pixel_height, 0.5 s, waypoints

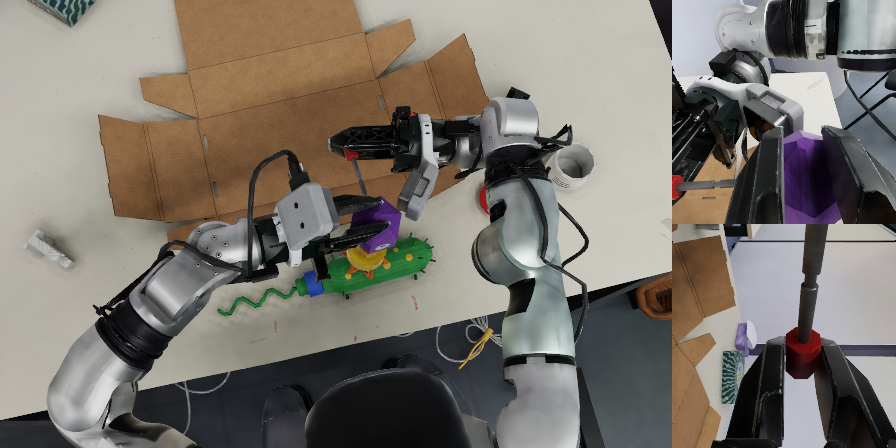R 3 717 300, -100 1 -3, -1 -100 1, 14. L 42 677 203, 94 21 28, 28 3 -96, 21. Camera 933, 0 96 27, 100 0 0

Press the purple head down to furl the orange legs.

R339147217500499500486 L373220240494499504499
